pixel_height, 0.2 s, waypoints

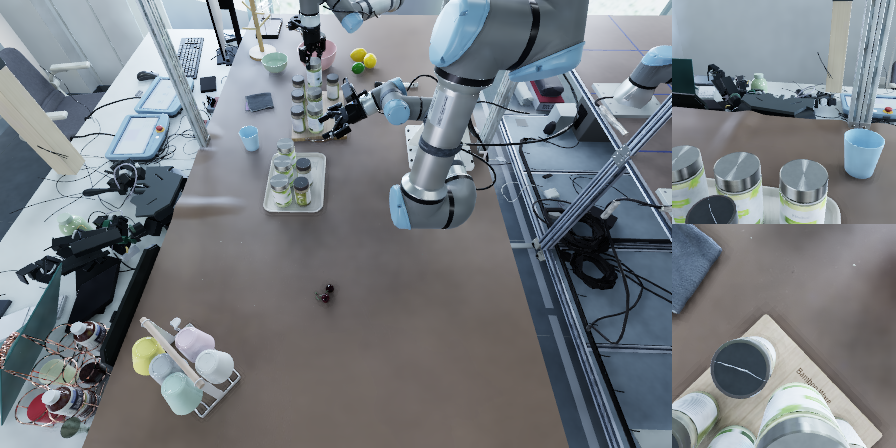R -108 834 1427, 0 100 1, 66 -1 75, 66. L -67 837 1008, -89 42 -16, -18 0 98, 88. Camera 1018, -1 82 57, 100 1 0

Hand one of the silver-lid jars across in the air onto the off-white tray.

R313059210499505500460 L321129181500500500500
